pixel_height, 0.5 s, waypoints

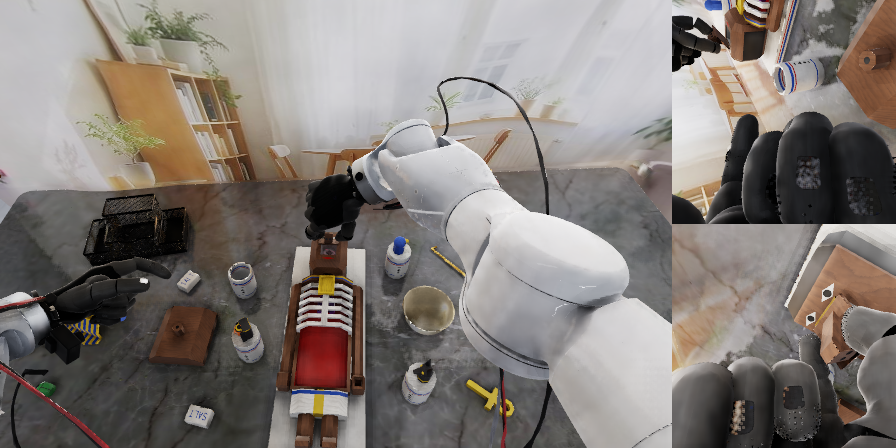R -12 592 484, 5 99 -11, 94 -9 -33, 22, tips -12 -136 214, 0 -156 196, -6 -114 116, 1 -118 100, 4 -112 83. L -289 542 332, 99 -7 10, -2 69 72, 59, tips -36 130 201, -24 202 194, -14 134 98, -5 130 90, 3 129 80. Camera 714, 0 75 66, 100 0 0

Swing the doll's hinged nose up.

R331244138507499498483t508491495i504509493m500500500 L154290172500500500501t501500500i500500500m500500500l500500500
